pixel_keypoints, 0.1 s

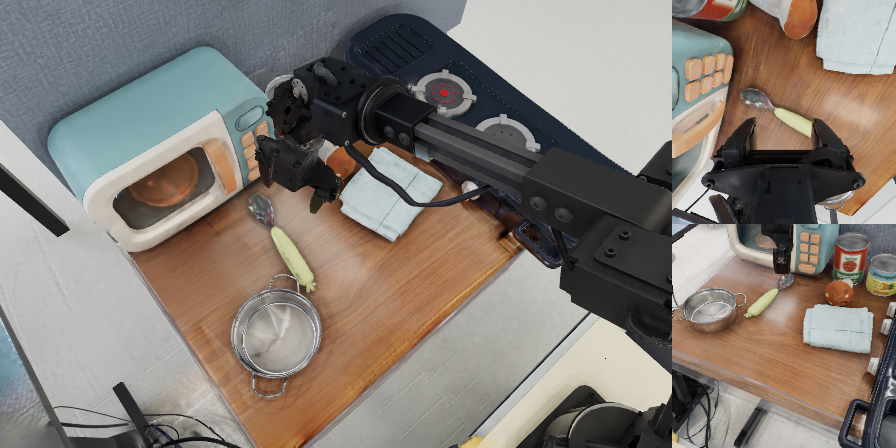R -46 -41 518, -18 45 87, 86 50 -8, 56. Camera 545, 1 -46 -89

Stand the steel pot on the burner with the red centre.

R474355494431432497490481496
